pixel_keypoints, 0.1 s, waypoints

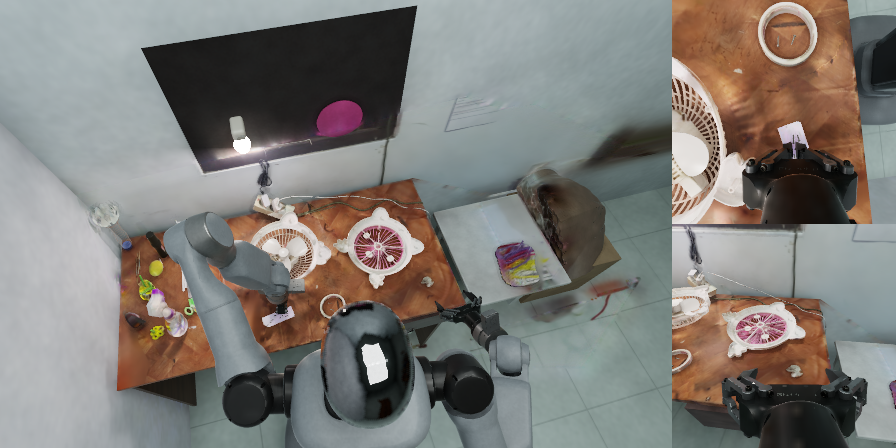R 372 236 1268, -27 -36 89, 94 -30 16, 102. L -184 313 1396, 1 51 86, 8 86 -51, 6. Camera 1399, -1 -51 -86

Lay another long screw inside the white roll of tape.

L443613504448633506448626502
